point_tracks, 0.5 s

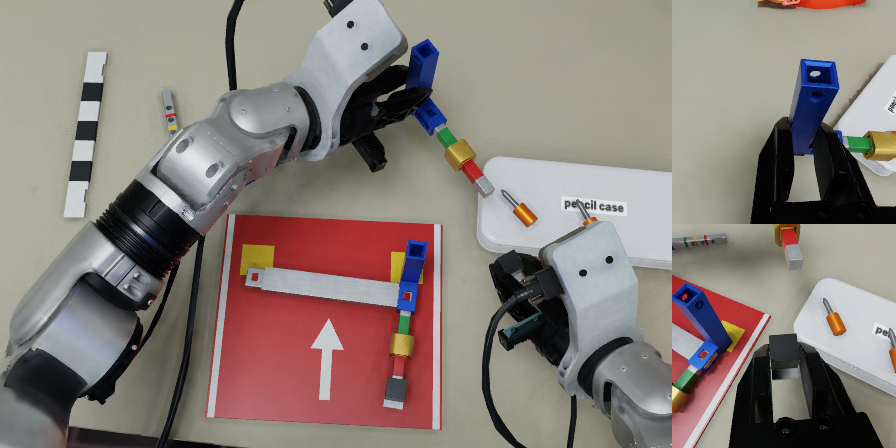R 144 37 638, -41 -53 75, 88 -43 18, 17. L 66 -117 652, 78 -32 54, 54 78 -31, 16. Camera 689, 0 -35 -94
0: (606.5, 364.6, 0.548)
1: (490.8, 278.3, 0.634)
2: (528.2, 258.7, 0.641)
10: (300.8, 120.1, 0.587)
11: (426.6, 101.4, 0.647)
12: (402.5, 70.5, 0.658)

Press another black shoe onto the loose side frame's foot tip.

0: (611.4, 317.1, 0.552)
1: (497.7, 238.7, 0.638)
2: (517.2, 227.3, 0.643)
10: (300.9, 120.4, 0.587)
11: (421.2, 94.4, 0.649)
12: (407.7, 77.2, 0.655)
